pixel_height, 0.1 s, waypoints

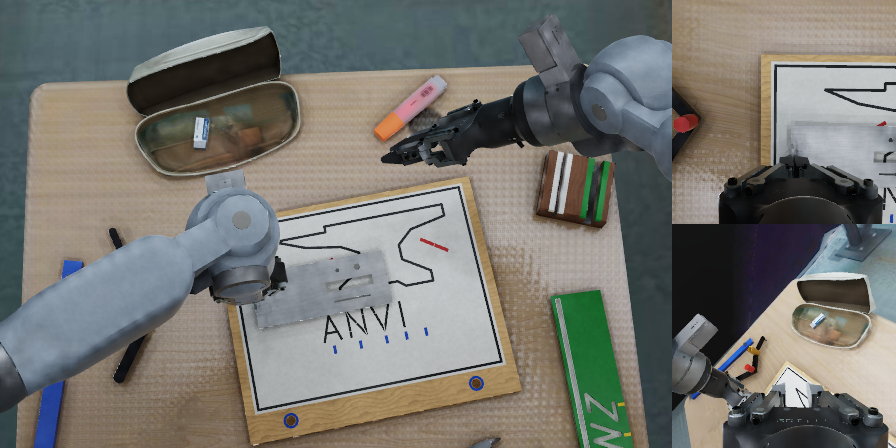R 66 1104 413, -77 64 0, 47 56 69, 22. L -105 1286 282, 0 100 -1, 98 0 20, 2. Camera 1324, 0 96 29, 100 0 0

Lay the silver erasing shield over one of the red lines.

R394153221499500500501 L255301029499501499498
